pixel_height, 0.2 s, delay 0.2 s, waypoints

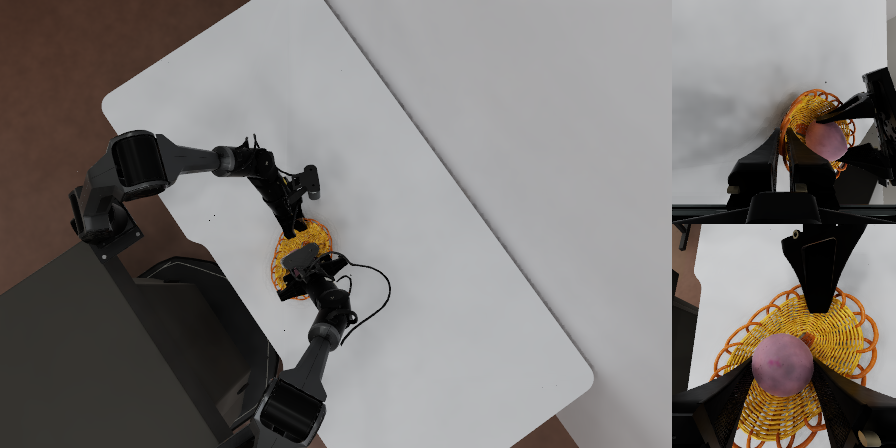R -76 1260 41, -36 84 40, 86 14 49, 61. L -77 1264 131, 39 80 -45, 15 -54 -83, 8. Camera 1299, 0 99 10, 100 0 0

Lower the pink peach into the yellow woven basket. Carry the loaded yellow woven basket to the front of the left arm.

R303265037499501500511 L302224035500500501492
